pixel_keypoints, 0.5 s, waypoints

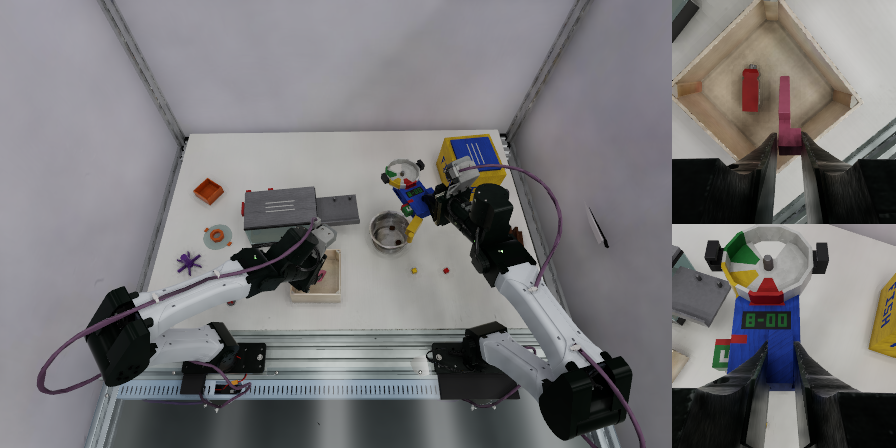R 219 -66 863, -42 -62 67, 90 -38 22, 16. L -59 133 925, 44 5 90, 76 51 -40, 17. Camera 966, -2 -51 -86

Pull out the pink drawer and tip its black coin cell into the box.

R625506500589460502596456498 L455590518481588523480577509
